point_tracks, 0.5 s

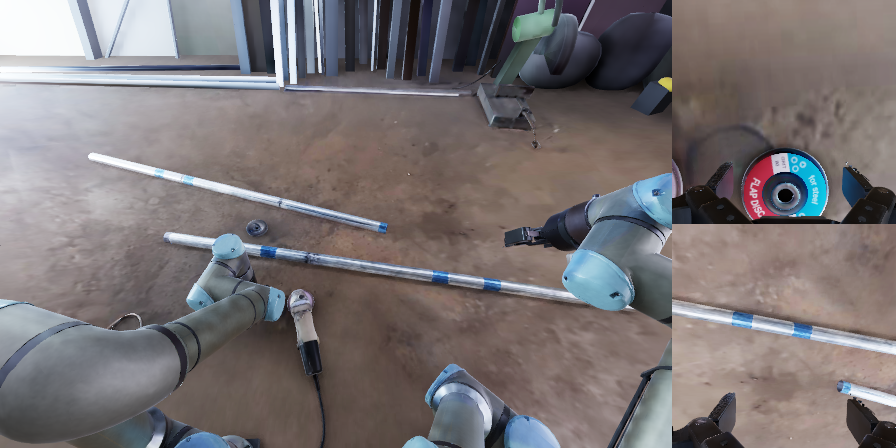R 438 43 688, -2 24 97, -100 0 -2, 87. L -279 264 996, 0 67 75, -100 -6 5, 87. Camera 971, 0 -67 -74
0: (564.6, 231.6, 0.572)
1: (547.9, 242.7, 0.689)
2: (502.2, 242.7, 0.687)
10: (244.7, 284.3, 0.906)
11: (237.1, 301.5, 0.998)
12: (268.6, 303.9, 0.993)

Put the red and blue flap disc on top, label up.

10: (248.6, 291.4, 0.944)
11: (240.9, 307.5, 1.036)
12: (271.3, 309.8, 1.031)
